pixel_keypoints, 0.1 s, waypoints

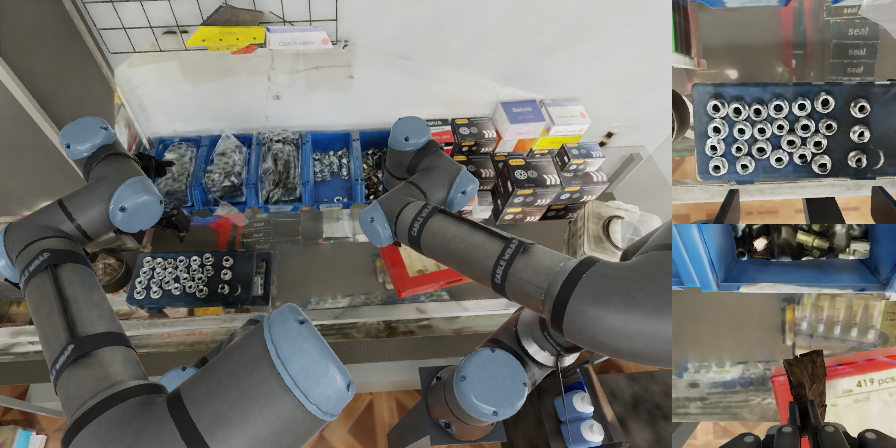R 141 -2 1001, 1 54 84, 100 -7 4, 9. L -377 35 868, 1 54 84, 100 -3 1, 87. Camera 964, -1 -54 -84

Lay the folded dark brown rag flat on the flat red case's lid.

R609459483595503485603501485 L305476500353523500301525499
